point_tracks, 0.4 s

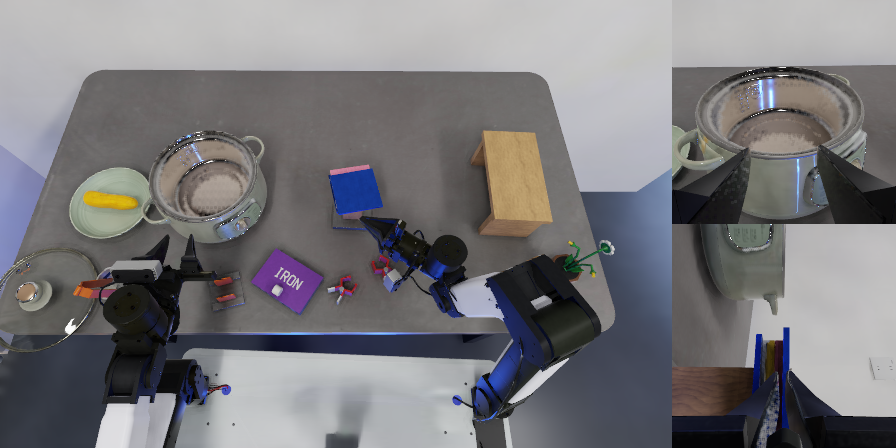R 61 -7 793, -82 -51 25, -1 -42 -91, 4. L -291 31 703, -1 -77 64, 100 -1 0, 41. Camera 855, 0 -41 -91
0: (415.4, 251.2, 0.764)
1: (364.7, 223.1, 0.804)
2: (365.4, 218.2, 0.782)
10: (160.1, 299.3, 0.626)
11: (195.4, 240.9, 0.703)
12: (162.2, 241.1, 0.703)

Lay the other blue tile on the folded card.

0: (415.8, 250.1, 0.763)
1: (365.0, 221.6, 0.800)
2: (365.6, 217.5, 0.782)
10: (160.2, 299.3, 0.626)
11: (195.5, 240.9, 0.703)
12: (162.1, 241.1, 0.703)
